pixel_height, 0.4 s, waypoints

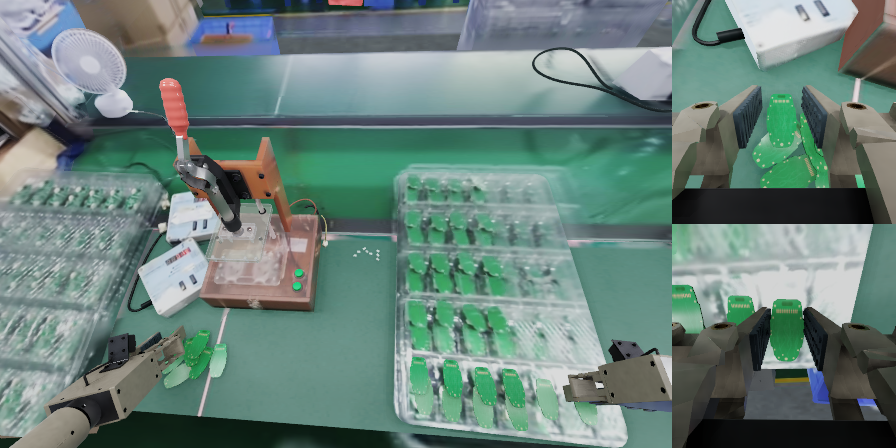R 328 515 29, 0 100 0, 99 0 -13, 26. L -319 527 118, -8 78 61, 97 -7 22, 33. Camera 561, -5 84 54, 100 5 0

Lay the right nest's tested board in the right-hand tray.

R582396036500500500497 L172339020500500500499
